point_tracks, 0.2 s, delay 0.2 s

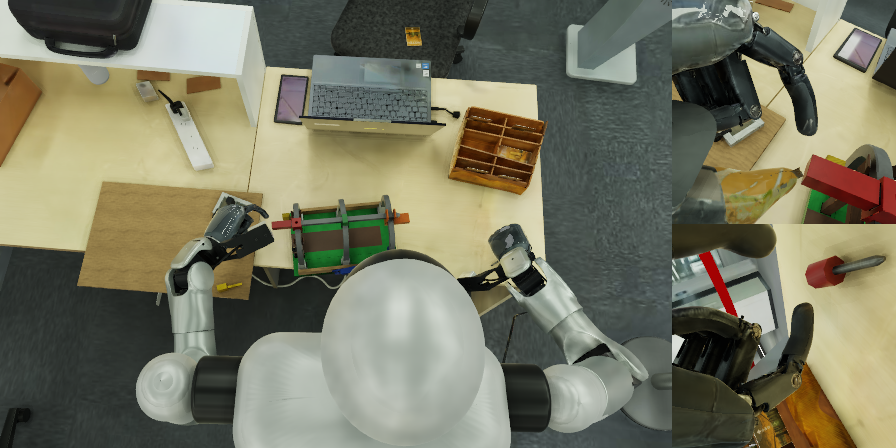R 438 82 1330, 52 23 82, -40 -79 47, 35, tips 26 107 127, 18 147 136, 2 107 74, -19 110 78, -39 109 74. L -160 1 1204, 69 15 71, 11 94 -32, 27, tips 55 -112 114, 58 -146 129, 28 -105 67, 7 -114 72, -12 -119 68. Camera 1323, 0 -33 -94
0: (496.2, 247.4, 1.232)
1: (514.9, 265.2, 1.318)
2: (502.9, 247.6, 1.343)
3: (0.026, 0.107, 0.127)
4: (0.018, 0.147, 0.136)
5: (0.002, 0.107, 0.074)
6: (-0.019, 0.110, 0.078)
7: (-0.039, 0.109, 0.074)
10: (222.2, 216.0, 1.119)
11: (267.1, 234.3, 1.196)
12: (265.6, 215.0, 1.211)
13: (0.055, -0.112, 0.114)
14: (0.058, -0.146, 0.129)
15: (0.028, -0.105, 0.067)
16: (0.007, -0.114, 0.072)
17: (-0.012, -0.119, 0.068)

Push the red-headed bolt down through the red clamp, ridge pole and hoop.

0: (492.0, 247.2, 1.244)
1: (510.4, 264.0, 1.331)
2: (498.9, 247.3, 1.355)
10: (222.2, 216.0, 1.119)
11: (267.2, 235.4, 1.195)
12: (265.6, 213.9, 1.212)
13: (0.055, -0.113, 0.114)
14: (0.058, -0.145, 0.129)
